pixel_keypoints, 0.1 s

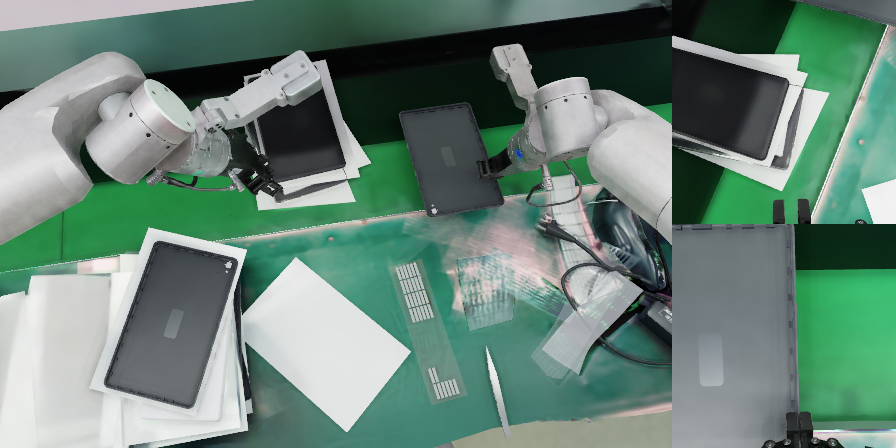R 249 -80 907, -5 14 99, 99 -16 7, 1. L -97 -77 770, 32 2 95, 56 81 -20, 9. Camera 852, 0 -38 -92

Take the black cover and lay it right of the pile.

R688397534656429530666427529 L315424459378465462374438462
